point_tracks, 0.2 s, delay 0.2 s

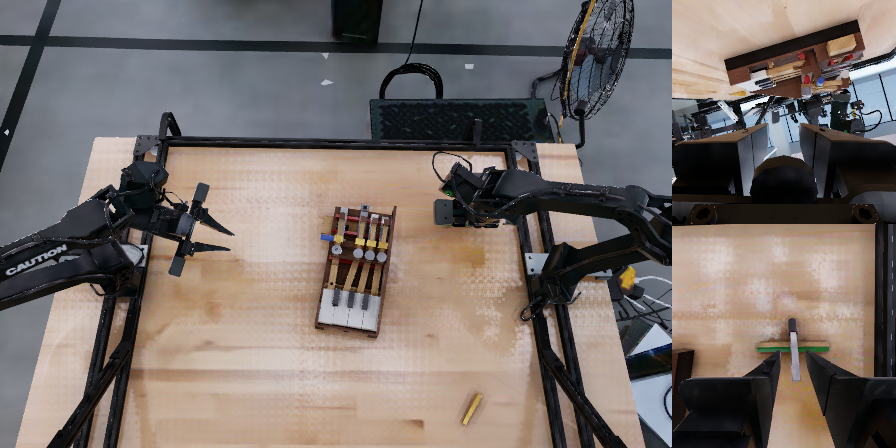R 293 -16 1094, -2 10 100, 100 0 2, 27. L -214 33 954, 90 30 31, 26 -95 17, 23. Camera 1040, 2 -42 -91
0: (484.9, 210.3, 0.975)
1: (456.9, 217.0, 1.094)
2: (477.9, 217.0, 1.095)
10: (164.1, 222.2, 0.917)
11: (229.7, 230.5, 0.958)
12: (223.0, 251.7, 0.951)

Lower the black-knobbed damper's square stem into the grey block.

0: (483.6, 211.4, 0.985)
1: (456.2, 218.0, 1.104)
2: (476.8, 217.9, 1.105)
10: (164.2, 222.2, 0.917)
11: (229.6, 230.9, 0.958)
12: (223.1, 251.5, 0.951)
